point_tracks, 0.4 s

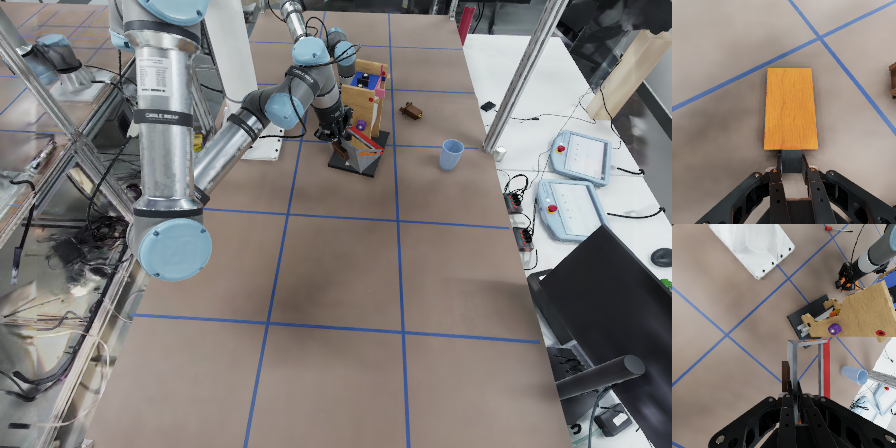R 10 -251 1024, 22 39 89, 72 -68 12, 7. L 75 -529 1584, 14 39 91, 84 44 -32, 30. Camera 1008, 0 -58 -82
0: (329.9, 111.3, 0.917)
1: (336.2, 141.9, 1.022)
2: (342.8, 135.9, 1.026)
10: (349.9, 88.5, 1.475)
11: (357.2, 110.0, 1.576)
12: (347.8, 106.3, 1.592)

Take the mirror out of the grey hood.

0: (329.9, 111.3, 0.917)
1: (337.1, 141.1, 1.023)
2: (342.0, 136.7, 1.025)
10: (349.5, 89.8, 1.477)
11: (354.0, 110.1, 1.583)
12: (350.3, 108.6, 1.590)
